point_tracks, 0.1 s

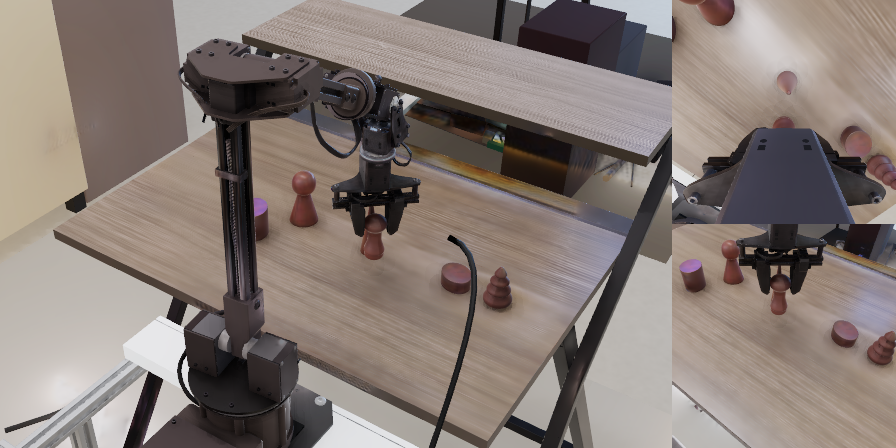R 46 -2 1035, 0 81 59, 99 -8 11, 27. Camera 680, 0 -81 -59
0: (378.0, 134.3, 0.964)
1: (354.9, 224.3, 1.033)
2: (394.6, 221.1, 1.038)

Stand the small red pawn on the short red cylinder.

0: (401.8, 133.4, 0.958)
1: (387.6, 223.2, 1.028)
2: (404.6, 222.6, 1.029)
